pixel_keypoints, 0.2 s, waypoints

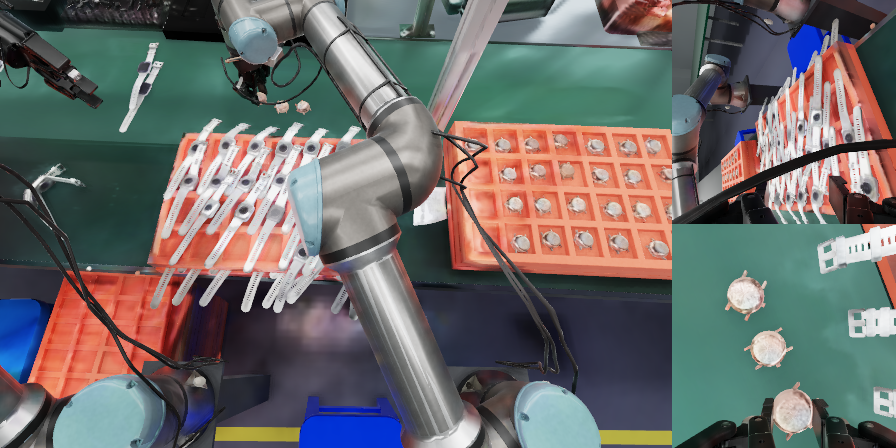R -204 -339 909, 0 37 93, -43 84 -34, 35. L -454 -241 642, 78 55 31, -45 13 89, 53. Camera 755, 0 -39 -92

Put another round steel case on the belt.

R415263522427313513423321526 L190240500261319496254294504
